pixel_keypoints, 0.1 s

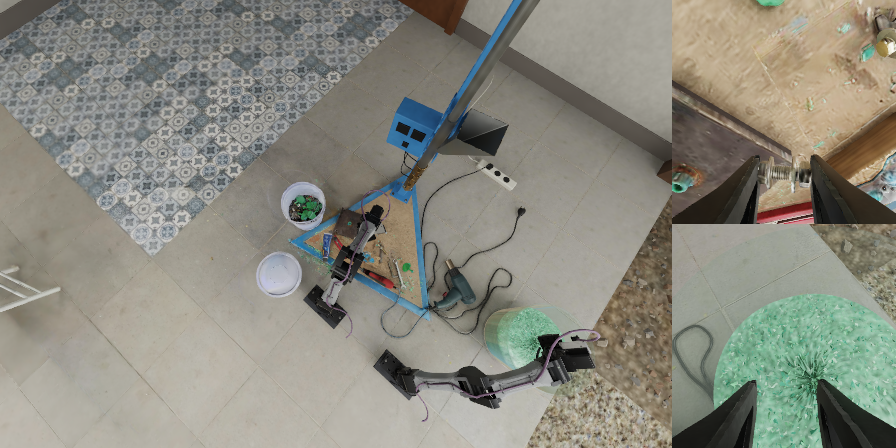R 857 463 1010, 64 0 77, 30 92 -25, 36. L 147 58 1330, -1 28 96, 29 92 -27, 29. Camera 1362, 0 -26 -97

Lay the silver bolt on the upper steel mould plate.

R716693500711662502721688499 L524502491524514495521506491
